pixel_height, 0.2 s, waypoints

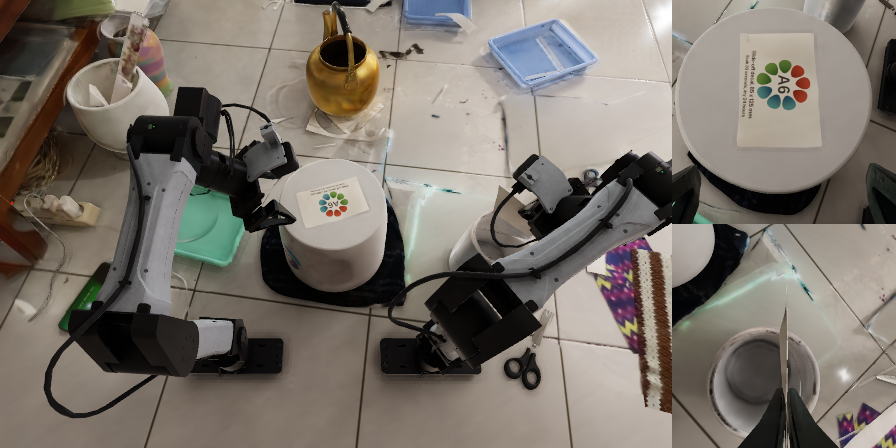R 315 601 326, -24 83 50, 72 -20 66, 4. L -105 587 357, 64 76 13, 28 -7 -96, 98. Camera 864, -2 89 46, 100 2 0

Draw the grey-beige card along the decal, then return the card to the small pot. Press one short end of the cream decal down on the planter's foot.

R526213261499501502496 L282195277500500500501
